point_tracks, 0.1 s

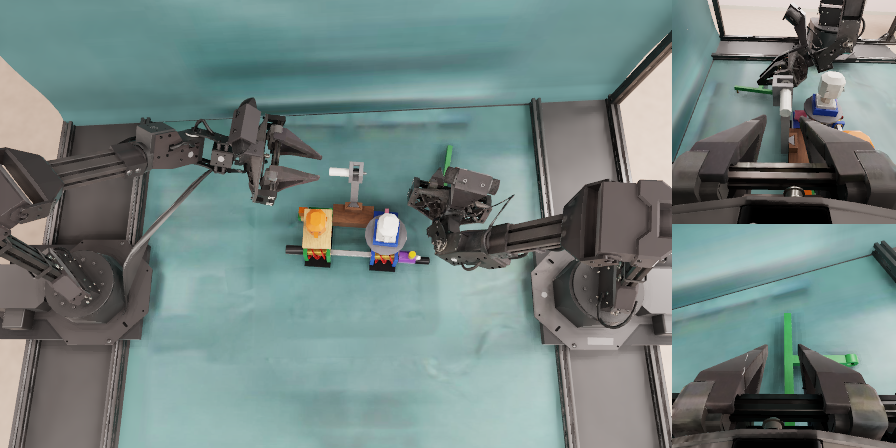R 222 -99 1043, 11 -71 69, 97 23 8, 29. L -38 -101 915, 97 14 20, -7 94 -33, 33. Camera 1039, -1 -28 -96
0: (450.4, 216.6, 0.960)
1: (436.5, 171.1, 1.041)
2: (459.9, 176.9, 1.045)
10: (244.8, 154.5, 0.891)
11: (312.9, 180.0, 0.907)
12: (315.4, 152.5, 0.924)

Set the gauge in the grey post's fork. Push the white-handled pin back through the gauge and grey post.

0: (448.6, 221.5, 0.974)
1: (435.2, 176.2, 1.055)
2: (457.9, 181.9, 1.059)
10: (253.9, 156.9, 0.896)
11: (321.6, 181.8, 0.911)
12: (324.0, 154.8, 0.928)
